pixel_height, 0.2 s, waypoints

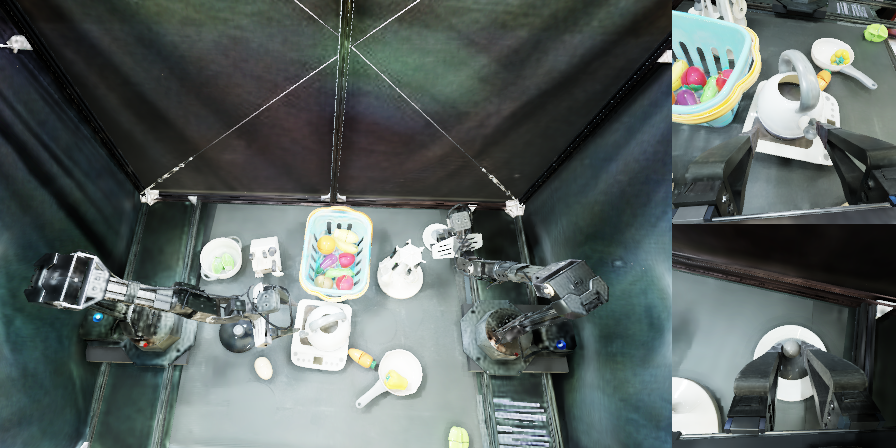R 369 1182 520, -19 62 76, 97 -1 25, 19. L -67 1103 240, 85 53 5, 12 -10 -99, 60. Camera 1235, 3 91 42, 100 -4 0

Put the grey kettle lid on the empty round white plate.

R442232052500500500487 L294317133500500500500
